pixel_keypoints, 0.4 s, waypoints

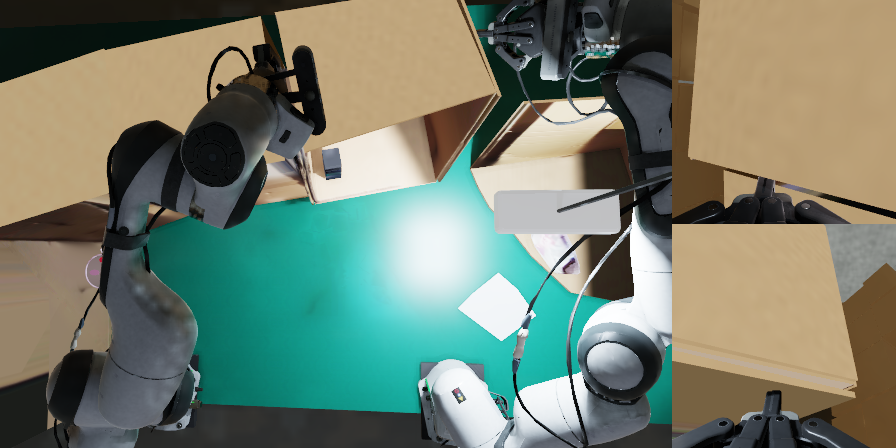R 262 -344 770, -76 -22 61, -13 -87 -48, 0. L -97 -264 750, 11 -55 83, 18 83 52, 1. Camera 1257, -10 -10 -99

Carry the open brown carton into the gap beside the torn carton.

R710202469637220470636202469 L447307518464283512462270515
